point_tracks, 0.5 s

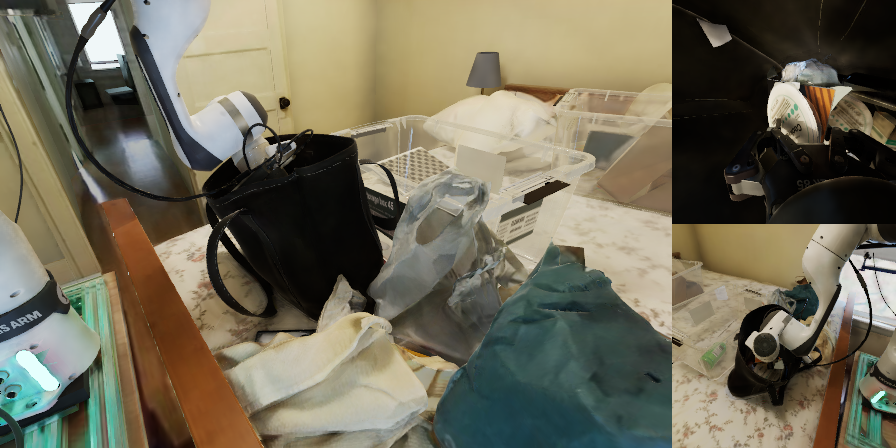R -55 24 806, 59 80 7, -71 48 52, 65. Camera 532, -4 -87 -50
0: (279.2, 191.2, 0.797)
1: (324.7, 225.5, 0.784)
2: (298.9, 243.1, 0.828)

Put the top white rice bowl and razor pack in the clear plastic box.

0: (278.0, 185.4, 0.790)
1: (317.2, 224.6, 0.788)
2: (303.8, 233.8, 0.811)
